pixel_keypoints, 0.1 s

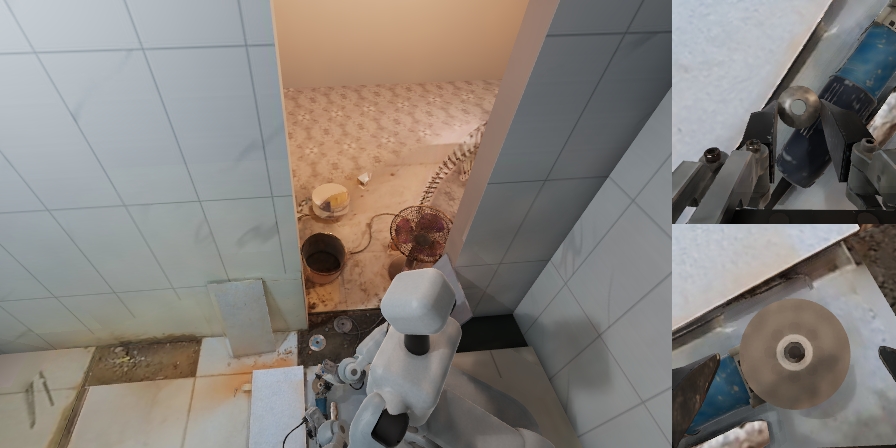R -69 728 1613, -42 51 75, 33 -69 65, 101. L -100 833 1469, -29 37 88, 77 -46 44, 27. Camera 1768, 0 -70 -72

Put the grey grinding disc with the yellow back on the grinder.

R498719499481748496492706502 L484796509481787506475795511
